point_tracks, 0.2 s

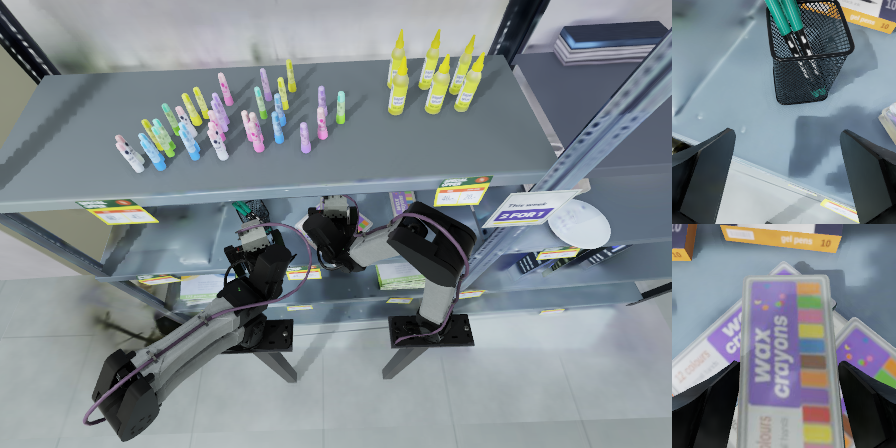R -7 -10 965, -1 -59 80, 100 -3 0, 80. L -214 61 884, -38 -61 70, 92 -34 20, 86. Camera 880, -1 -52 -85
0: (334.0, 247.2, 0.868)
1: (316.8, 221.2, 0.965)
2: (350.7, 220.3, 0.964)
10: (266.9, 278.8, 0.800)
11: (275.4, 239.9, 0.895)
12: (237.6, 253.7, 0.874)

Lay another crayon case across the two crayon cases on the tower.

0: (334.1, 244.4, 0.854)
1: (318.7, 218.5, 0.950)
2: (348.2, 217.5, 0.951)
10: (266.9, 278.9, 0.800)
11: (275.6, 239.9, 0.895)
12: (237.3, 253.8, 0.874)
